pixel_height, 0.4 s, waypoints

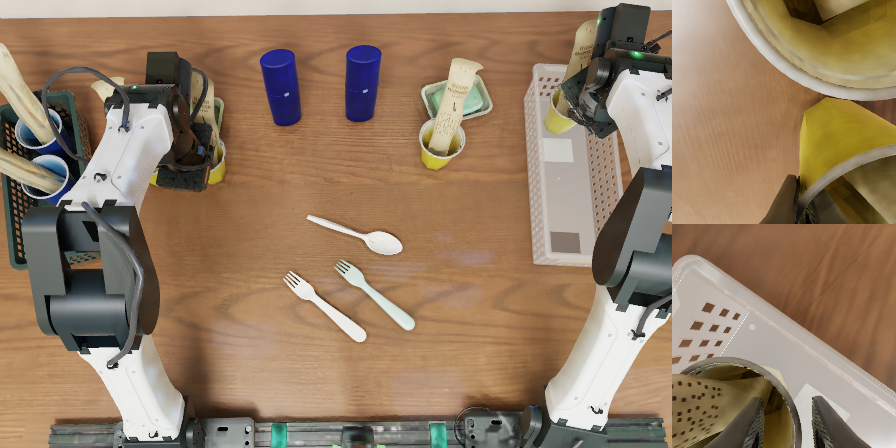R 413 807 466, 30 90 32, 53 12 -84, 25. L -223 828 364, 2 100 10, 12 -10 99, 5. Camera 900, 0 95 32, 100 0 0

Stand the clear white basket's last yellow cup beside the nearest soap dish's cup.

R583117070497499501487 L200173072500500500495
